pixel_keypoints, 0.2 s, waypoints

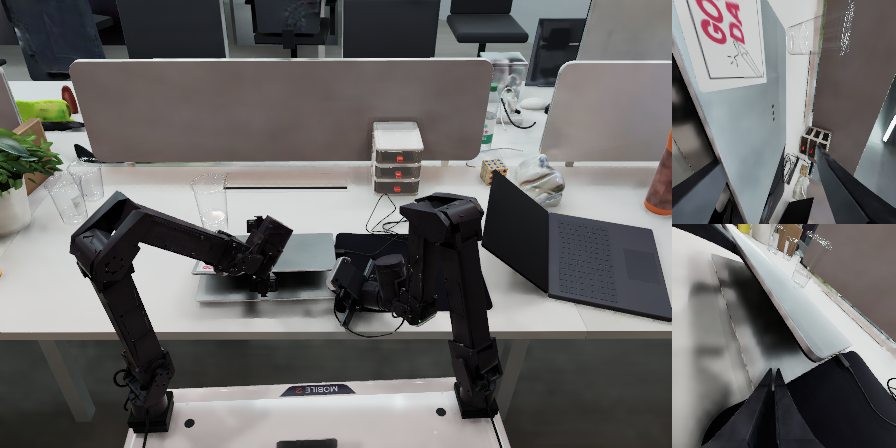R -4 148 1267, -75 -6 66, 42 -81 41, 6. L -159 63 1227, -6 -7 100, -3 -100 -7, 86. Camera 900, 0 -80 -60

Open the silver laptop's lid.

R539611502497607504501597502 L424514493429485497429541491
